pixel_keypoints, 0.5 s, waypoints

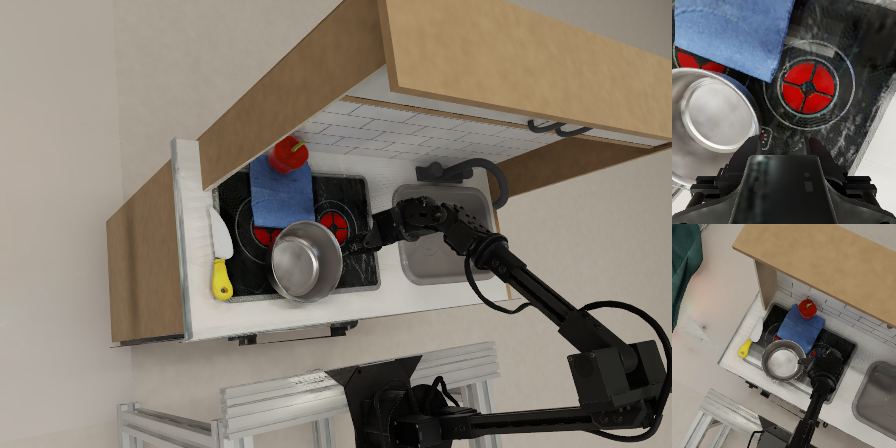R 36 27 793, -66 21 72, 69 -22 69, 33. Camera 700, 56 -21 -80

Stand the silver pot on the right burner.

R577498492503534491524521489
